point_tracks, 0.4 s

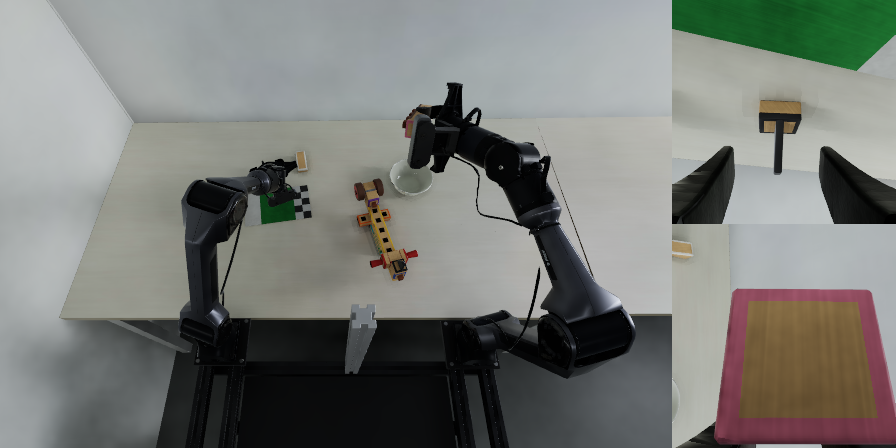R 173 -209 712, -41 -50 77, 5 -85 -52, 31. L -209 -161 1089, -27 -22 94, -92 36 -18, 51. Camera 934, 0 -48 -88
0: (463.4, 138.5, 0.620)
1: (420.2, 132.4, 0.725)
2: (424.7, 106.7, 0.698)
10: (271.6, 175.2, 0.976)
11: (256.7, 175.4, 1.083)
12: (278.6, 167.7, 1.095)

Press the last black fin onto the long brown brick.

0: (463.4, 138.5, 0.620)
1: (421.5, 124.9, 0.717)
2: (423.3, 114.8, 0.707)
10: (271.3, 175.9, 0.980)
11: (256.2, 176.0, 1.086)
12: (278.2, 168.6, 1.099)
